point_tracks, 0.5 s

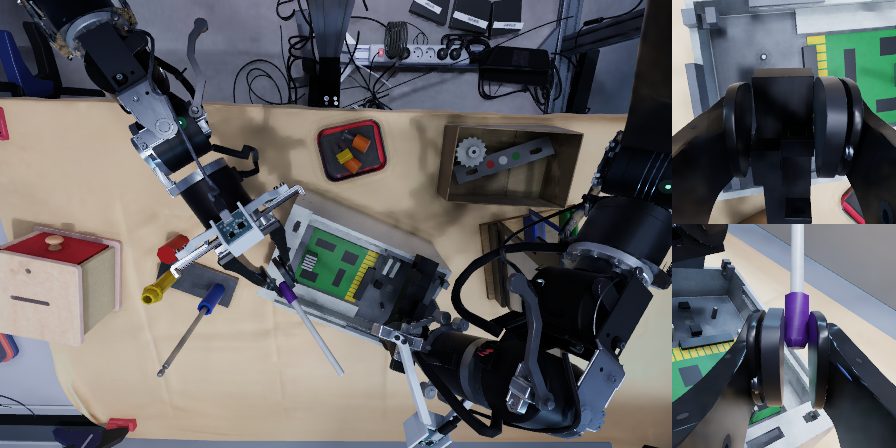R -63 70 388, 51 82 25, -81 56 -17, 11. L 85 145 439, -38 15 92, -87 -39 -30, 29. Camera 553, -2 32 -95
0: (220.1, 197.4, 0.359)
1: (293.1, 276.6, 0.391)
2: (270.6, 292.4, 0.386)
10: (468.6, 353.6, 0.329)
11: (385.5, 328.9, 0.432)
12: (416.1, 339.9, 0.446)

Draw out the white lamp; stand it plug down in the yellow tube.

0: (215.9, 213.7, 0.406)
1: (284.1, 285.9, 0.399)
2: (271.4, 296.3, 0.400)
10: (508.1, 206.0, 0.310)
11: (438.6, 220.7, 0.426)
12: (448.9, 232.7, 0.426)
